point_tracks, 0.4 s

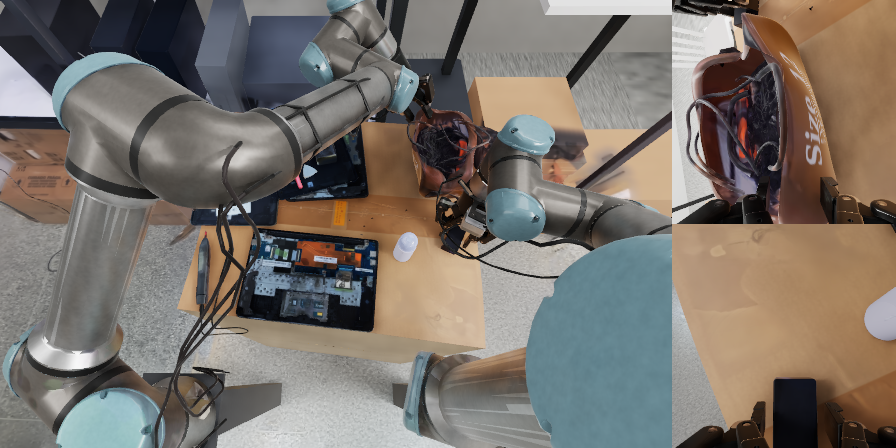R 272 30 789, -8 54 84, -87 -44 20, 51. L 202 -263 835, 60 53 60, -71 0 70, 45. Camera 759, 0 -40 -92
0: (477.0, 206.3, 0.689)
1: (469.8, 244.0, 0.782)
2: (440.3, 230.0, 0.796)
10: (394.9, 75.8, 0.762)
11: (407.9, 117.9, 0.857)
12: (431.7, 111.8, 0.812)

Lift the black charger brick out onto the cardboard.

0: (480.9, 201.6, 0.670)
1: (480.8, 244.4, 0.760)
2: (435.2, 222.8, 0.781)
10: (388.8, 65.9, 0.746)
11: (396.1, 111.8, 0.855)
12: (434.8, 100.9, 0.781)
